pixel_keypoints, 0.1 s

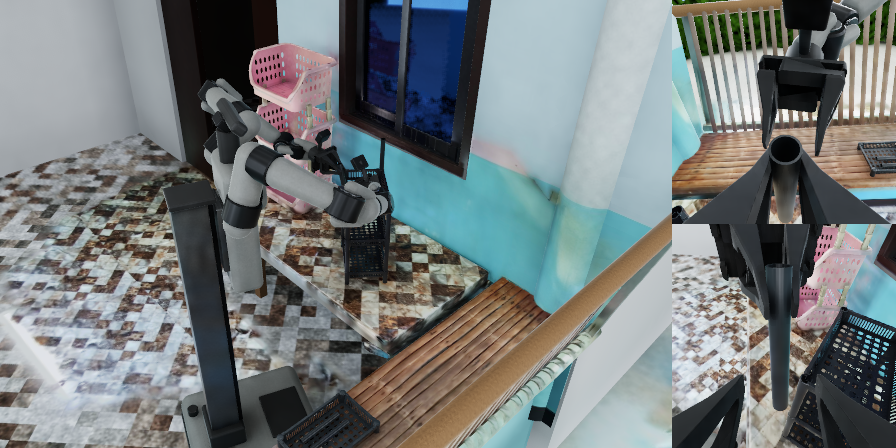R 50 -125 1910, -49 -20 85, 83 -39 39, 48. L 16 -175 1931, 67 50 -55, -74 43 -51, 16. Camera 1482, 0 -83 -56

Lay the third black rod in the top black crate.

R526447523498445521517433523 L481397500503423502507418498
